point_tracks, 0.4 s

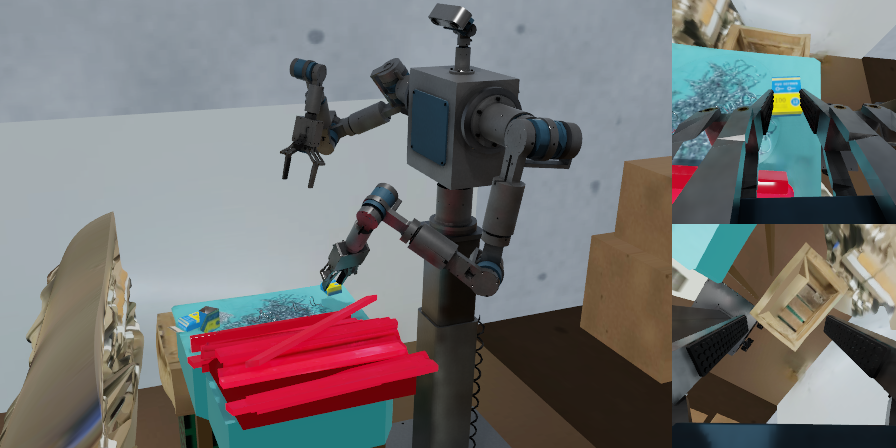R -124 -125 2338, -21 95 23, -83 -30 48, 93. L -10 162 1992, -24 50 83, 91 -19 38, 34. Camera 908, 0 -94 -34
0: (304.4, 148.1, 2.310)
1: (311.4, 189.6, 2.311)
2: (283.0, 180.1, 2.365)
10: (343.4, 263.8, 1.892)
11: (341.3, 281.6, 2.002)
12: (323.3, 286.1, 1.982)

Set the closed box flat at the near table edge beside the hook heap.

10: (352.6, 269.6, 1.888)
11: (349.7, 286.2, 1.998)
12: (334.7, 288.9, 1.984)
